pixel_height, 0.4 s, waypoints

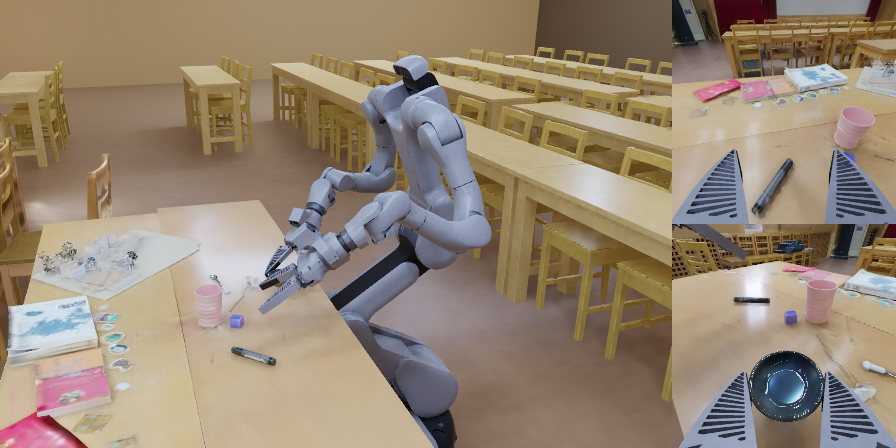R -163 810 1754, -36 57 -74, -90 -1 44, 98. L -180 708 1411, -82 57 -9, -10 0 99, 119. Base. Camera 872, 0 34 94, 100 0 0

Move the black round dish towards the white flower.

R283279051500500500460 L264297163500499500500 B500500500
